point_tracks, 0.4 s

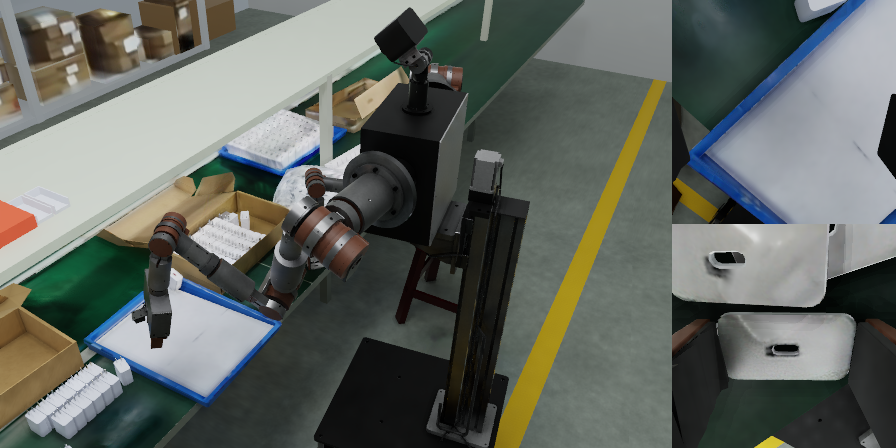R -63 128 2059, -1 83 56, 96 -14 23, 47. L -443 261 1525, -23 76 61, -32 -65 69, 72. Base. Camera 1286, 0 -83 -56
0: (316.7, 233.1, 1.991)
1: (307.1, 264.5, 2.051)
2: (326.8, 261.3, 2.066)
10: (157.5, 297.2, 1.452)
11: (152.4, 316.8, 1.556)
12: (157.0, 345.7, 1.493)
base: (0.000, 0.000, 0.000)

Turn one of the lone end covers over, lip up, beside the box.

0: (317.6, 232.1, 1.989)
1: (309.2, 263.4, 2.050)
2: (327.5, 260.2, 2.064)
10: (158.2, 296.8, 1.454)
11: (153.2, 315.6, 1.559)
12: (157.8, 344.9, 1.497)
